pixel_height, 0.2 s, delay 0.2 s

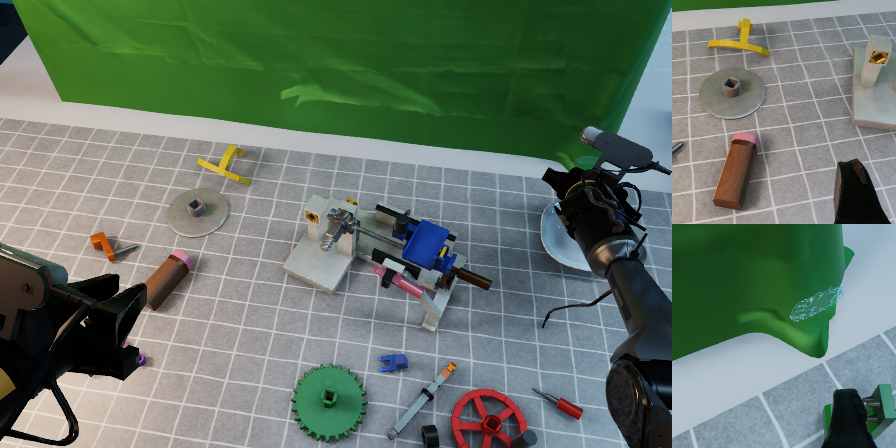R 420 610 500, 49 59 64, 79 1 -61, 29. L -210 419 214, 31 52 80, 93 -2 -36, 27. Camera 661, 0 82 58, 100 0 0

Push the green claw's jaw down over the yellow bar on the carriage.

R591189051500499500499 L114299236498500505499
